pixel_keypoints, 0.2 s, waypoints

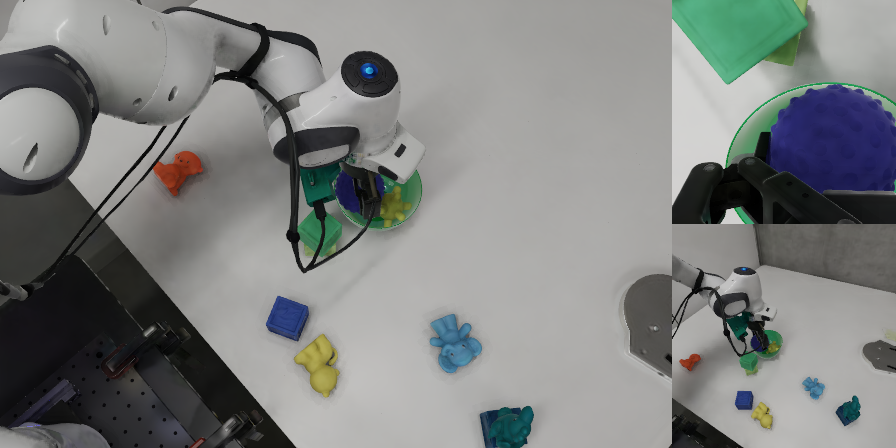R 40 -59 1084, 0 36 93, -22 -91 35, 86. Camera 1082, 0 -35 -94

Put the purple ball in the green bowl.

R526399495531491495515405496
